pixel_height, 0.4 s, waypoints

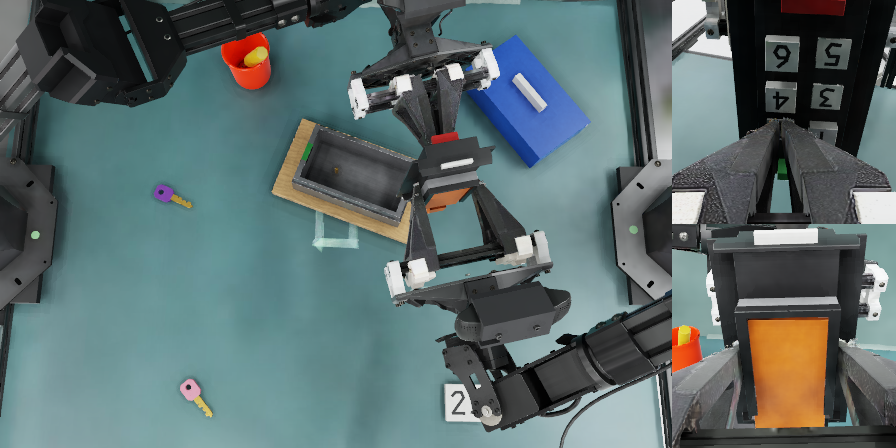R 104 560 155, -21 -1 98, 98 1 21, 48. L 106 582 200, 25 13 -96, -97 -3 -26, 0. Camera 769, -1 98 21, 100 1 0

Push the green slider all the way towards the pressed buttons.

R445190210500500500457 L431136175500501500500
